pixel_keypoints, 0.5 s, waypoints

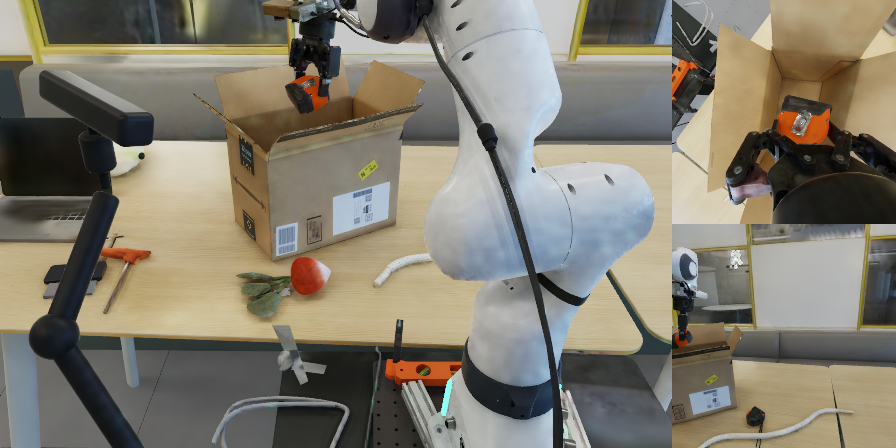R -54 -279 1229, -12 93 34, -61 -34 71, 83. Camera 728, 0 -86 -51

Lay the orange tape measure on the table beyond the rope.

R567162459561259477551249462
